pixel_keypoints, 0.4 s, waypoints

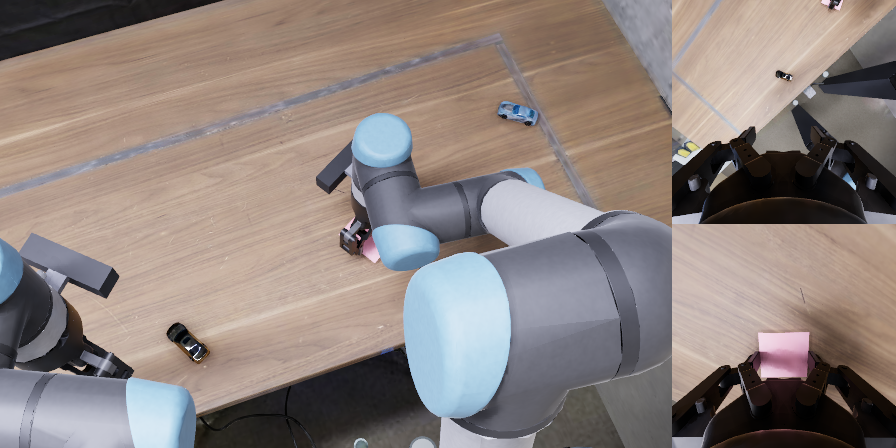R 59 11 1223, 0 41 91, 65 -69 32, 72. L -281 153 830, 1 41 91, 92 36 -17, 85. Camera 1135, 0 -41 -91

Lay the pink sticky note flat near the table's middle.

R541458491521534493553481491 L207662500
